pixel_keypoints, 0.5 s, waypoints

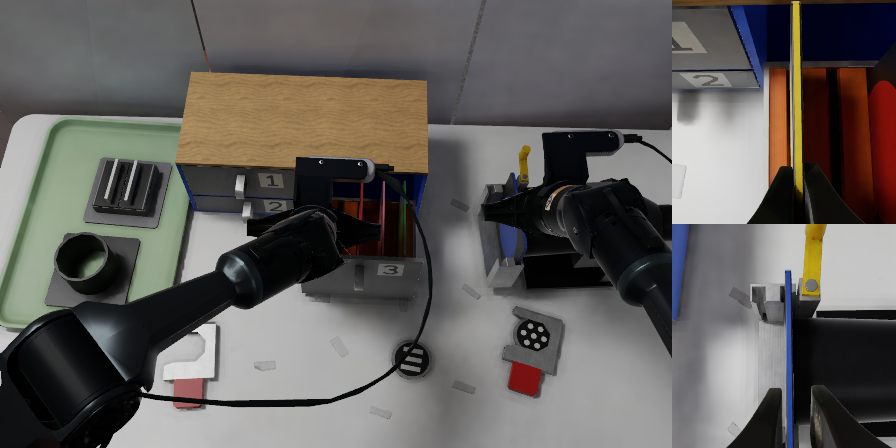R 253 -22 867, -2 -6 100, 100 -3 2, 12. L -26 -2 905, 2 -11 99, 100 4 -2, 4. Camera 956, 0 -45 -90

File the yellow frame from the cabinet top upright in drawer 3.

R729480500685475500706474500 L476525525488511522473509522
